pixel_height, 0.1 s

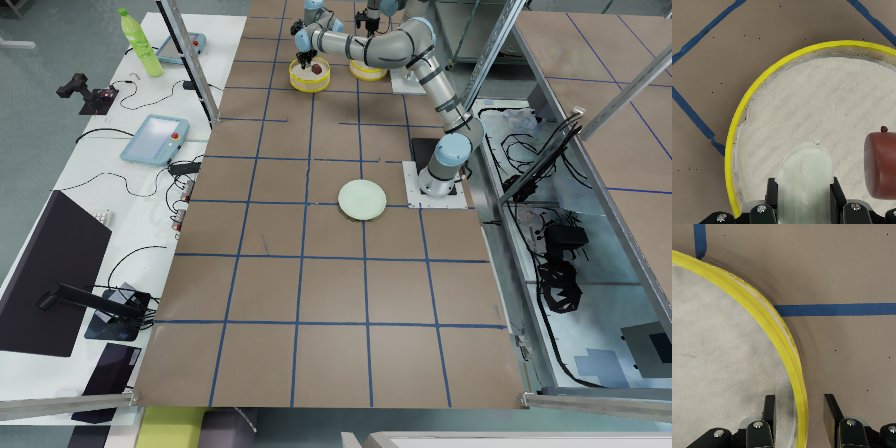R 226 961 1694, 0 100 0, 0 0 100, 36. L -124 903 1431, -17 97 15, 68 1 73, 35. Camera 1012, 3 88 48, 100 -4 0

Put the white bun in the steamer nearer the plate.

R369050051500500500501 L306073060501501499499
